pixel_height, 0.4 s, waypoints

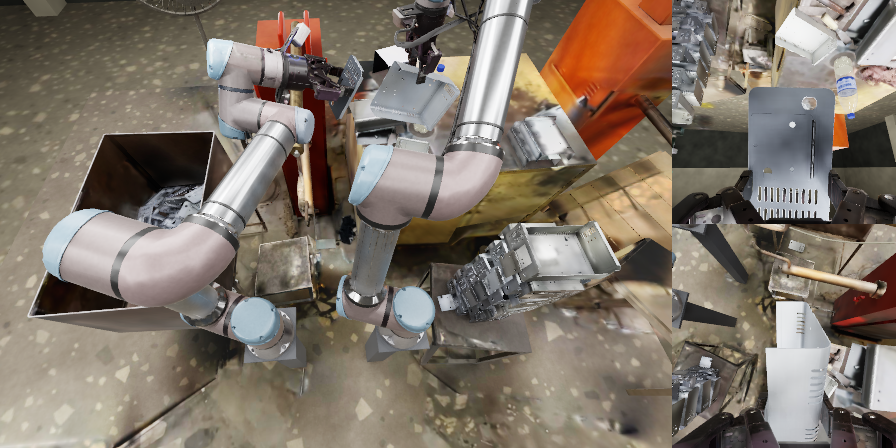R 218 498 759, 2 100 -1, -32 2 95, 50. L 24 468 684, 90 35 27, -28 -1 96, 74. Camera 1013, 0 87 50, 100 0 0

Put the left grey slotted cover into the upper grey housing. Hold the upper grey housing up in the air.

R416074514500500500459 L382086514498496495460
